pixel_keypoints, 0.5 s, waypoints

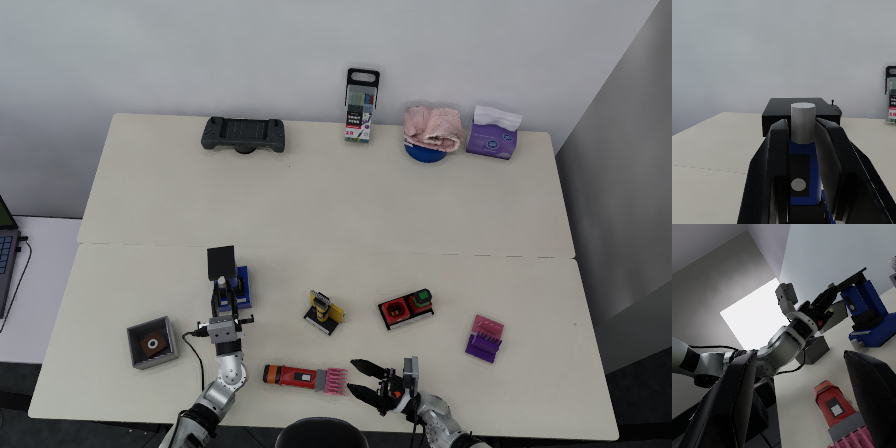R 35 283 950, -87 -47 -15, 11 -49 86, 53. L -224 124 1006, -14 -97 22, 99 -13 8, 14. Camera 1099, 1 -47 -88

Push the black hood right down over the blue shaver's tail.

R573765500517749497520702502 L394687503393595504383596505
